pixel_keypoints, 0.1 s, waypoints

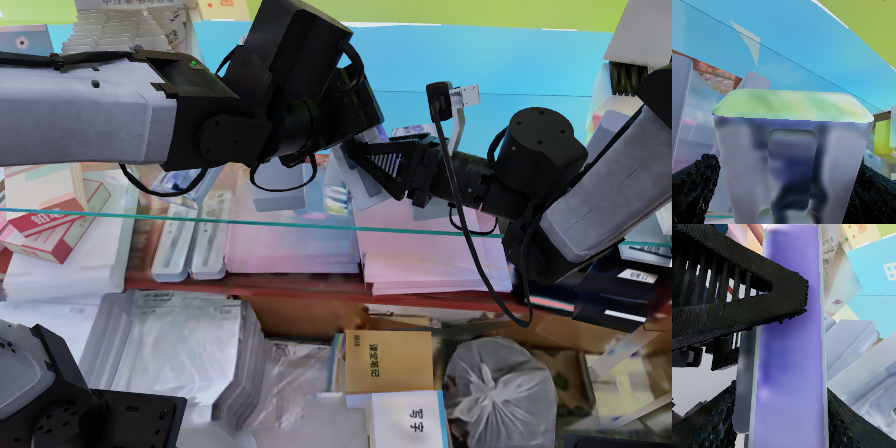R 37 -86 558, -91 -31 28, 37 -28 89, 45. L 6 -128 559, 37 -25 90, 83 -34 -43, 79. Camera 539, -5 -57 -82

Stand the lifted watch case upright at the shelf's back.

R630437501525396517537388487 L461343498540308500473361497
